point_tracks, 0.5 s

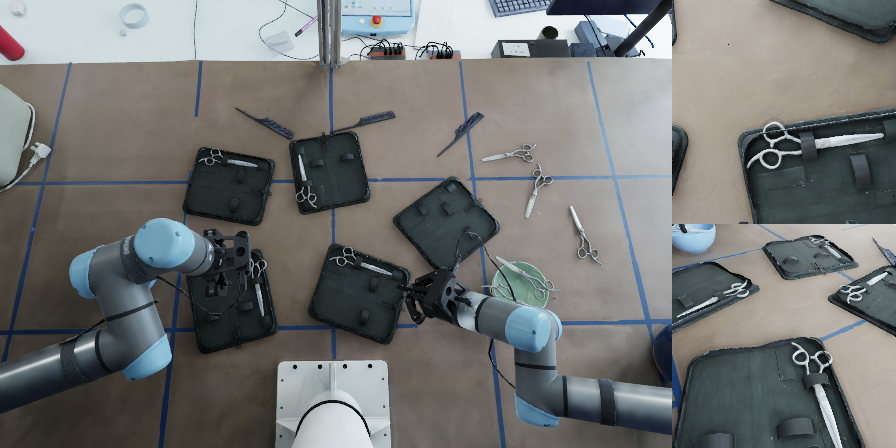R 157 153 950, -63 -12 76, 49 -83 27, 0. L -252 101 920, 6 24 97, 10 97 -24, 67. Camera 1041, 1 -29 -96
0: (445.2, 302.8, 0.858)
1: (400.6, 292.7, 0.947)
2: (404.4, 285.2, 0.953)
10: (206.6, 260.3, 0.804)
11: (226.6, 287.3, 0.910)
12: (225.4, 249.5, 0.931)

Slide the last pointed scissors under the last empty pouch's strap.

0: (445.3, 302.8, 0.859)
1: (400.7, 292.6, 0.947)
2: (404.4, 285.2, 0.953)
10: (149.5, 269.9, 0.831)
11: (183.3, 291.6, 0.938)
12: (173.6, 256.8, 0.957)
